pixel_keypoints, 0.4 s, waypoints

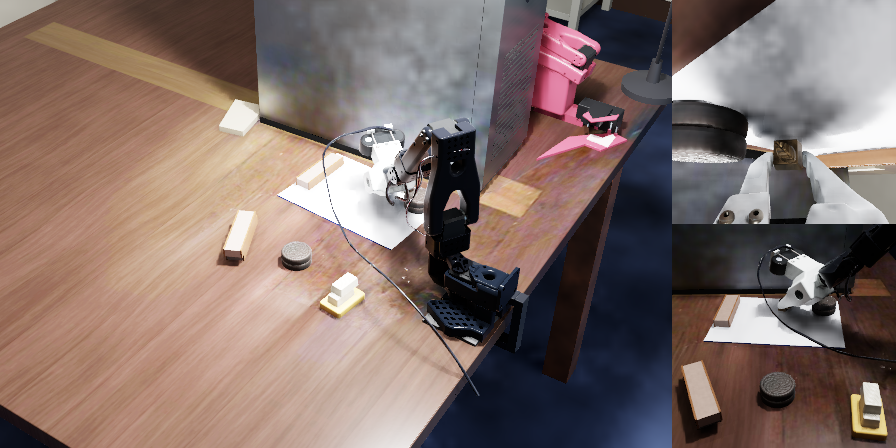R 71 -62 1402, -21 8 98, -96 16 -22, 21. Camera 833, 0 -79 -62

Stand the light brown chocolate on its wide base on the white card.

R564394482555421483532427484
